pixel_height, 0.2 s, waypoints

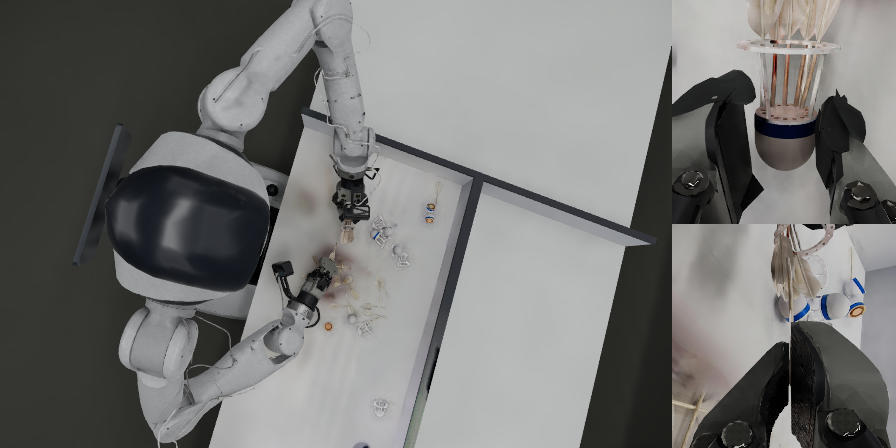R -26 1370 28, 46 30 84, 52 -86 2, 0. L 30 1399 154, -4 69 -73, -100 -3 2, 24. Camera 1462, 0 100 10, 100 0 0

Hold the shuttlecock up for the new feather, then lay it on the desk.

R331257088500500499500 L349217064499500500493
